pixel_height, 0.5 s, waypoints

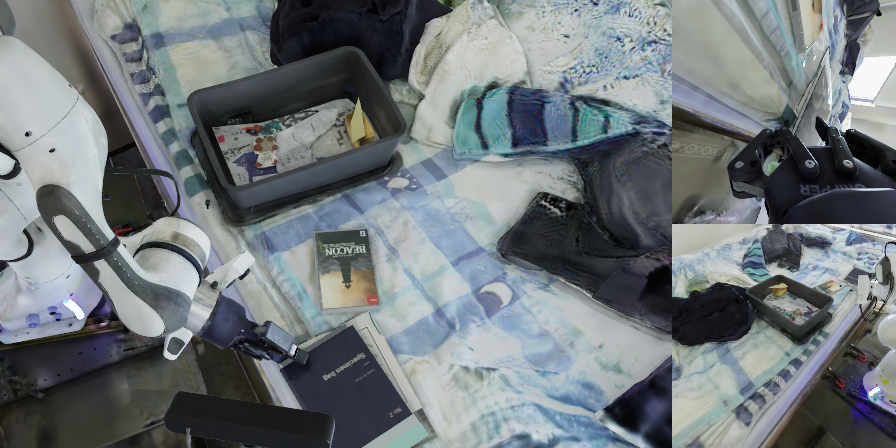R -69 1098 369, 80 54 -26, 51 -84 -16, 44. Camera 1173, 0 87 49, 100 0 0

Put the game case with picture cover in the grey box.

R272350084500498501499
